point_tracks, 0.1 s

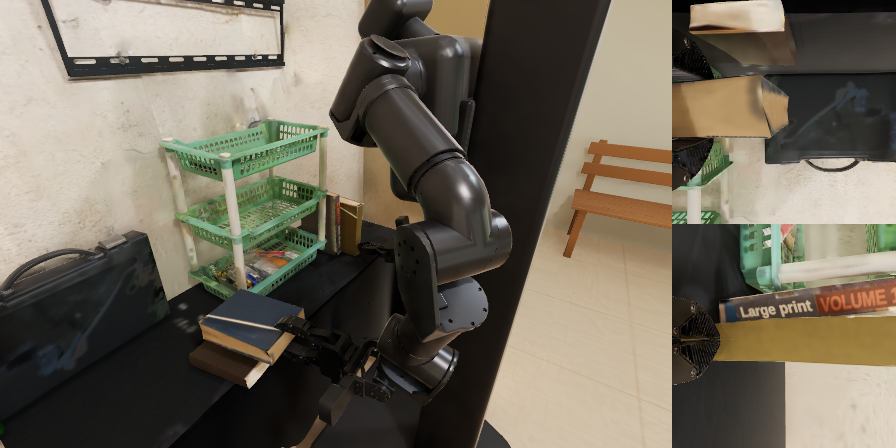R 93 87 1255, -81 -5 58, 56 -37 75, 0. L -116 242 741, -89 -17 43, -3 -91 -42, 48. Camera 680, 0 -89 -45
0: (390.6, 250.4, 1.185)
1: (359.9, 248.6, 1.247)
2: (362.6, 246.3, 1.262)
10: (331.1, 352.8, 0.689)
11: (281.2, 322.3, 0.726)
12: (284.2, 346.3, 0.755)

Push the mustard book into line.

0: (383.5, 247.7, 1.199)
1: (353.5, 245.8, 1.262)
2: (356.2, 243.6, 1.277)
10: (340.9, 334.1, 0.676)
11: (298.4, 311.1, 0.748)
12: (300.1, 319.7, 0.756)
